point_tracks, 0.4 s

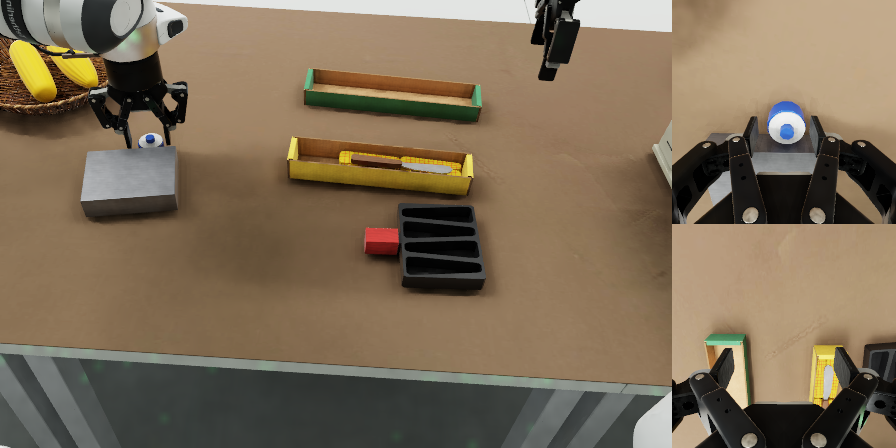R 295 -233 954, -4 67 74, -9 74 -67, 87. L -290 -131 1025, -5 67 74, 99 -9 14, 55. Camera 721, 4 -66 -75
0: (565.4, -16.7, 0.865)
1: (536.6, 41.1, 0.990)
2: (545.5, 83.9, 0.918)
10: (134.7, 74.3, 0.936)
11: (173.4, 137.5, 1.031)
12: (123.4, 141.0, 1.020)

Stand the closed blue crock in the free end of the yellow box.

0: (565.4, -16.7, 0.865)
1: (536.7, 41.0, 0.990)
2: (545.5, 83.9, 0.918)
10: (136.7, 75.0, 0.938)
11: (175.8, 137.8, 1.032)
12: (125.6, 141.2, 1.022)
